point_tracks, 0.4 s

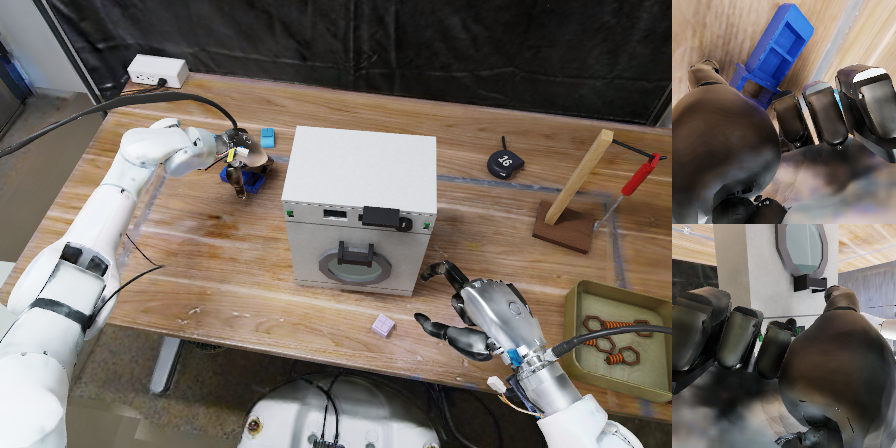R 134 111 706, -75 -8 66, -19 98 -11, 47, tips 0 -129 246, 1 -186 246, 13 -140 144, 30 -147 140, 45 -146 123. L -200 -98 1097, -18 47 87, 43 -76 50, 72, tips -49 118 241, -50 202 242, -17 145 148, 0 152 138, 18 158 127. Camera 887, 0 -54 -84
0: (505.5, 315.0, 0.627)
1: (429.9, 276.5, 0.710)
2: (422.2, 321.0, 0.703)
3: (0.000, -0.129, 0.246)
4: (0.001, -0.186, 0.246)
5: (0.013, -0.140, 0.144)
6: (0.030, -0.147, 0.140)
7: (0.045, -0.146, 0.123)
10: (250.7, 150.5, 0.993)
11: (259.6, 167.9, 1.120)
12: (238.9, 196.1, 1.074)
13: (-0.049, 0.118, 0.241)
14: (-0.050, 0.202, 0.242)
15: (-0.017, 0.145, 0.148)
16: (0.000, 0.152, 0.138)
17: (0.018, 0.158, 0.127)

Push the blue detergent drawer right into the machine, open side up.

0: (478.7, 328.7, 0.699)
1: (420.5, 300.3, 0.802)
2: (406.0, 340.4, 0.771)
3: (0.000, -0.128, 0.246)
4: (0.001, -0.187, 0.246)
10: (250.8, 149.4, 0.993)
11: (255.4, 173.2, 1.110)
12: (244.2, 188.7, 1.085)
13: (-0.043, 0.134, 0.240)
14: (-0.043, 0.186, 0.240)
